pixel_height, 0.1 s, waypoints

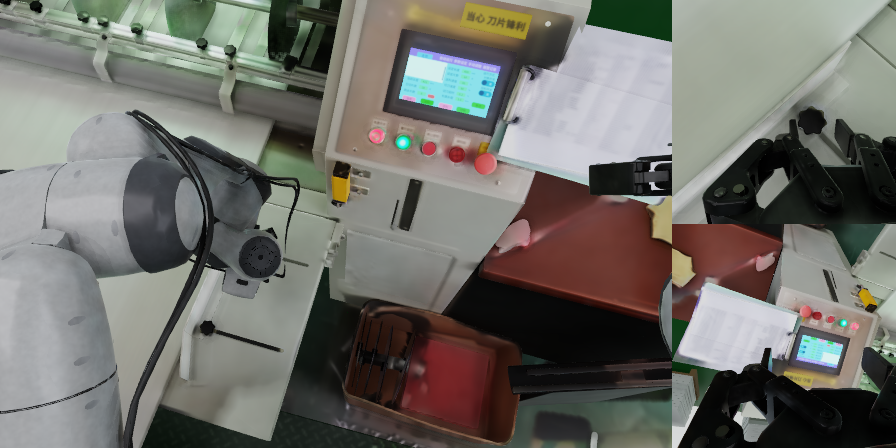R 306 448 255, -2 88 47, -100 1 -6, 88. L -210 1060 422, -26 88 41, 86 2 51, 42. Camera 1098, 0 91 41, 100 0 0

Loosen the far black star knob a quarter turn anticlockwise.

L243248021498502497499
